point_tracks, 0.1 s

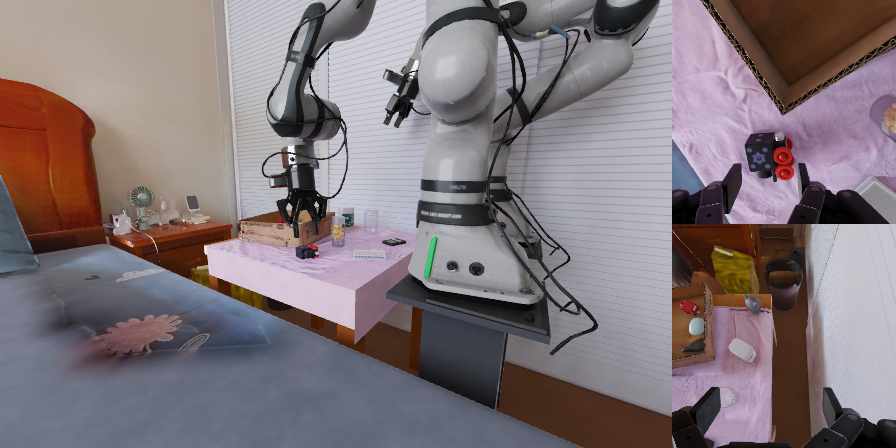R 210 -375 1065, -38 81 45, 59 -17 79, 89. L -80 24 746, 10 99 5, 85 -11 51, 53. Camera 234, 0 -98 -19
0: (406.1, 94.6, 1.010)
1: (384.2, 124.7, 1.022)
2: (396.6, 127.9, 1.108)
10: (301.6, 188.4, 0.740)
11: (318.2, 231.3, 0.765)
12: (293.5, 234.7, 0.728)

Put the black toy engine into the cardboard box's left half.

10: (301.6, 197.3, 0.743)
11: (321.6, 239.3, 0.774)
12: (289.5, 244.3, 0.723)
